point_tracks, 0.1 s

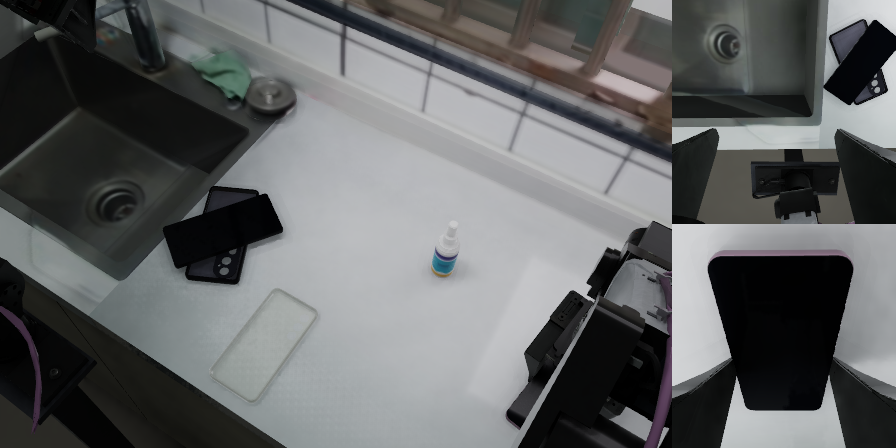R 278 205 779, 6 51 86, 74 56 -39, 68. L -311 -228 715, 27 17 95, 84 45 -32, 87. Camera 769, 0 -57 -82
0: (588.4, 357.8, 0.676)
1: (530.8, 366.9, 0.796)
2: (593.3, 414.0, 0.761)
10: (-24.4, -36.1, 0.601)
11: (95.2, 40.1, 0.698)
12: (29.3, 7.3, 0.732)

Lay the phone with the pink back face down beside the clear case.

0: (591.0, 355.0, 0.660)
1: (548.0, 372.9, 0.773)
2: (582.4, 399.0, 0.755)
10: (-20.7, -32.7, 0.602)
11: (101.2, 39.4, 0.697)
12: (35.3, 9.8, 0.733)
